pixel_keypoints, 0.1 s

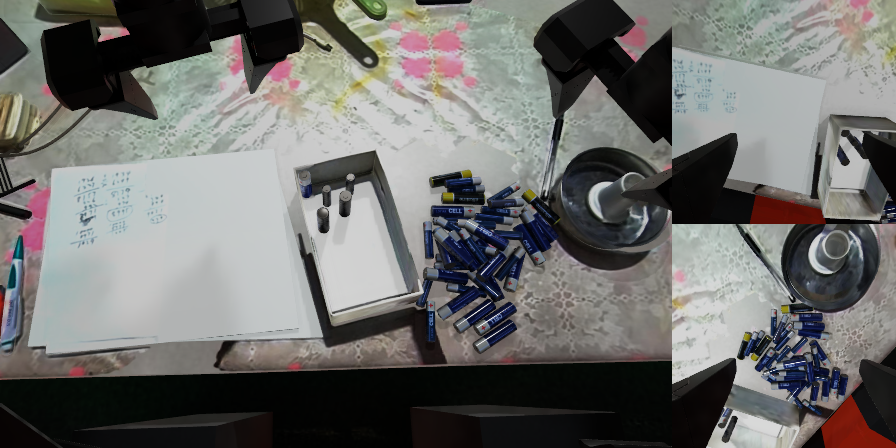R 225 -66 420, 0 27 96, 55 80 -23, 86. L -122 -115 437, -1 33 94, 95 -29 11, 86. Camera 545, 0 -33 -94

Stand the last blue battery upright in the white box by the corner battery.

done
